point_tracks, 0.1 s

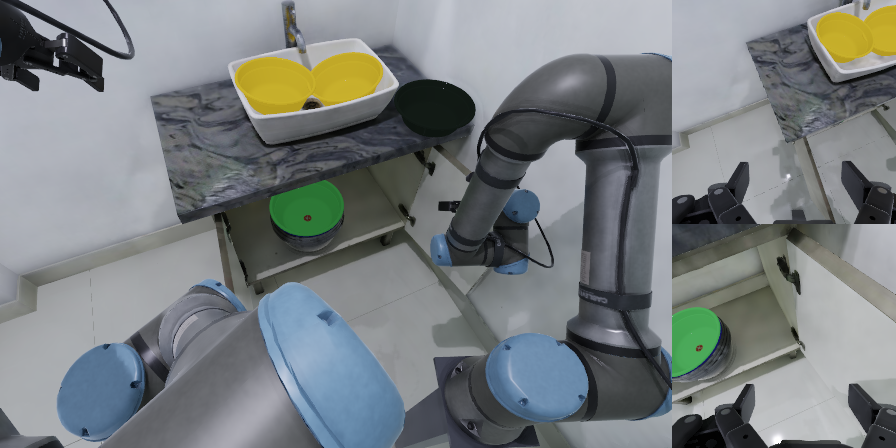R 364 -51 1084, -14 -5 99, 99 4 14, 88. L -391 -204 521, -5 10 99, 100 -1 5, 88. Camera 1555, 3 -58 -82
0: (475.7, 207.5, 0.965)
1: (438.3, 206.5, 1.076)
2: (471.4, 208.3, 1.092)
10: (-3.8, 33.6, 0.402)
11: (107.6, 85.9, 0.524)
12: (31.8, 85.2, 0.518)

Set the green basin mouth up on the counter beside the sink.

0: (466.6, 202.2, 0.999)
1: (428.9, 200.2, 1.103)
2: (459.9, 200.9, 1.127)
